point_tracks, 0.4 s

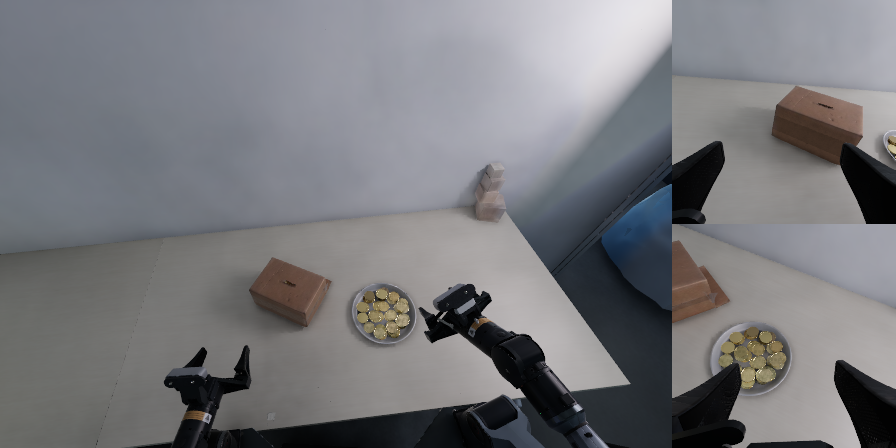R 243 186 707, -28 -16 95, 85 -50 16, 82. L -262 302 698, 5 -57 82, 99 -9 -12, 100. Camera 915, -3 -64 -77
0: (475.0, 327.4, 0.594)
1: (421.4, 314.2, 0.699)
2: (455.7, 291.0, 0.716)
10: (202.7, 408.4, 0.599)
11: (248.4, 352.2, 0.691)
12: (199.8, 354.2, 0.705)

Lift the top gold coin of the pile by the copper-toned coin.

0: (416.5, 276.6, 0.679)
1: (390.6, 297.6, 0.776)
2: (402.8, 271.3, 0.806)
